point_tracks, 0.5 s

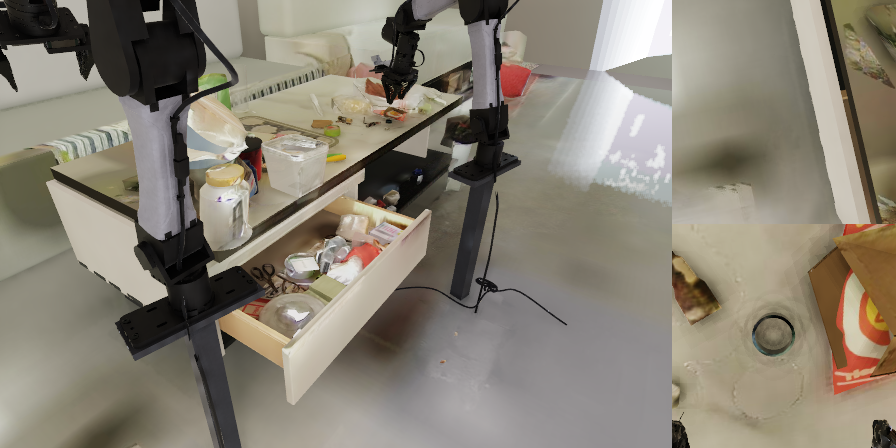R 188 -399 1331, -12 76 63, 66 -41 63, 59. L -440 -227 646, -32 56 77, 74 -35 57, 94. Camera 458, 0 -85 -53
0: (404.1, 59.4, 1.255)
1: (388.2, 100.7, 1.307)
2: (402.5, 95.1, 1.356)
10: (31.1, 1.2, 0.554)
11: (89.2, 71.0, 0.679)
12: (5.0, 82.3, 0.614)

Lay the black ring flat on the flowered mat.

0: (402.7, 62.3, 1.260)
1: (386.3, 103.2, 1.309)
2: (399.5, 97.6, 1.362)
10: (31.1, 1.1, 0.554)
11: (89.3, 70.8, 0.679)
12: (5.0, 82.2, 0.614)
